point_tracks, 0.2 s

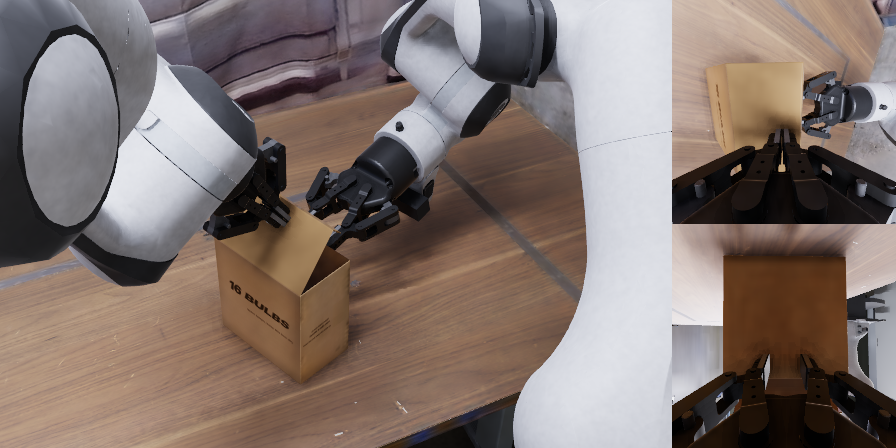R -22 12 1054, -67 64 -38, 72 43 -54, 34. L -70 -13 956, 42 38 83, 57 -82 9, 2. Camera 806, 0 -78 -63
0: (380.7, 174.5, 1.100)
1: (303.9, 224.0, 1.069)
2: (334.2, 242.8, 1.040)
10: (218.8, 167.3, 0.857)
11: (280.4, 205.2, 0.957)
12: (269.5, 220.6, 0.955)

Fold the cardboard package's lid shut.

0: (380.4, 176.2, 1.104)
1: (304.2, 225.3, 1.072)
2: (334.7, 244.0, 1.043)
10: (242.4, 165.1, 0.888)
11: (292.1, 210.4, 0.988)
12: (281.7, 223.6, 0.985)
